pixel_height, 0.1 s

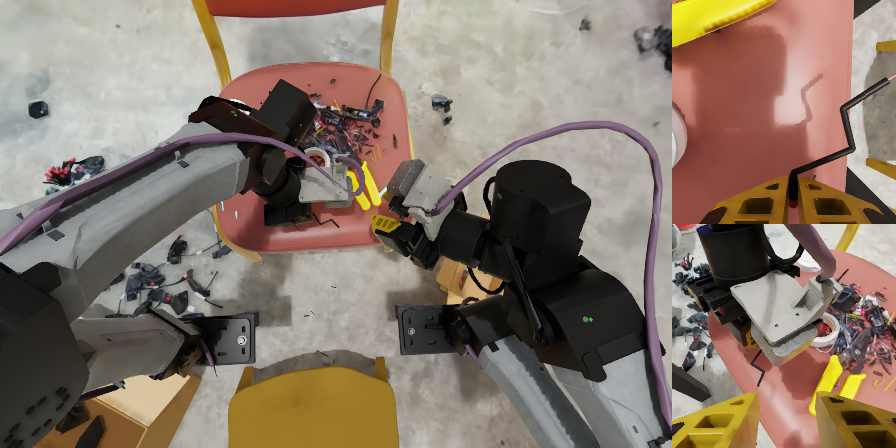R 76 431 106, -72 55 44, 52 0 85, 29. L -40 551 133, 30 95 -11, 10 -14 -99, 4. Camera 607, 2 98 19, 100 -2 0

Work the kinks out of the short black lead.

R372210168507495505499 L305206094490479482496
